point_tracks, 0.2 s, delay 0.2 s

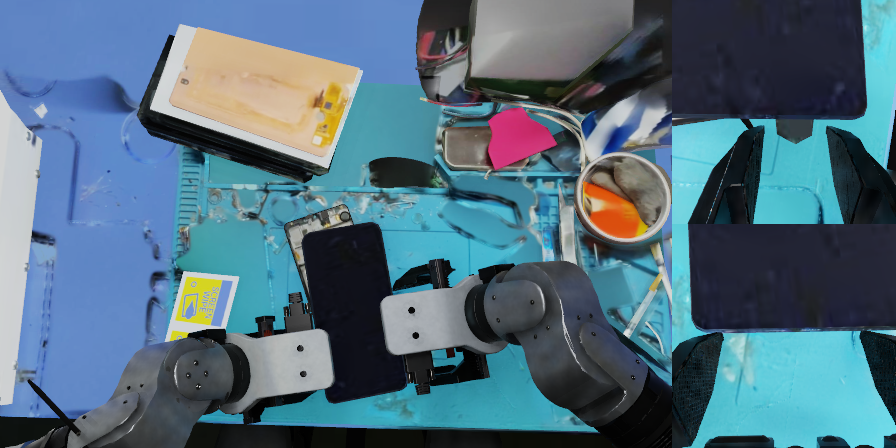R 69 102 679, -53 24 81, -15 -97 19, 76. L -23 135 678, 57 10 81, 14 97 -22, 34. Camera 704, -3 -18 -98
0: (498.5, 313.5, 0.581)
1: (416.8, 381.7, 0.669)
2: (400.2, 281.7, 0.688)
10: (222.9, 375.4, 0.581)
11: (315.3, 394.5, 0.672)
12: (307.5, 337.1, 0.684)

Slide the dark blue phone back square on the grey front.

0: (474.8, 273.4, 0.588)
1: (406.7, 356.6, 0.673)
2: (373.5, 262.4, 0.691)
10: (228.9, 373.5, 0.579)
11: (326.3, 378.5, 0.671)
12: (310.7, 324.2, 0.681)
